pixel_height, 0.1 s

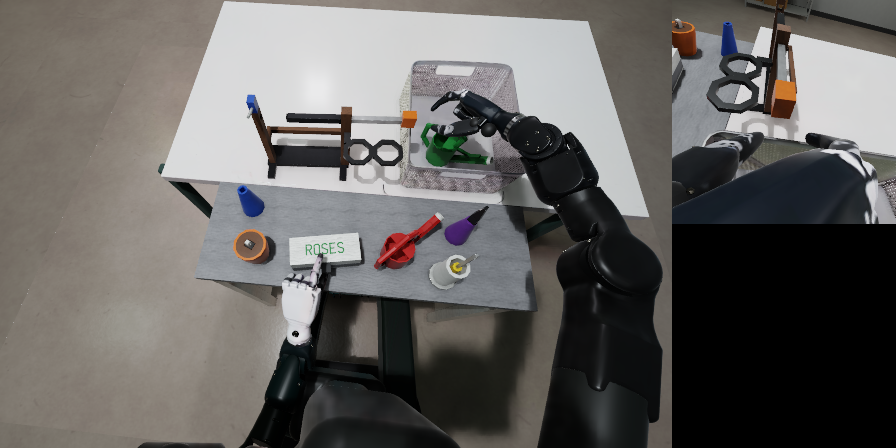R 213 523 455, -86 49 15, 6 -20 98, 37, tips -15 78 174, -17 137 183, -23 96 122, -42 99 120, -60 102 115. L -35 647 156, 40 16 90, -16 -96 24, 60, tips -4 85 171, -7 159 180, 4 105 117, 24 109 118, 42 111 116. Camera 717, -1 93 36, 100 1 0

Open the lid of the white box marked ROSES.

R432118197501498502507t500501500i500500500 L322258097501498500500
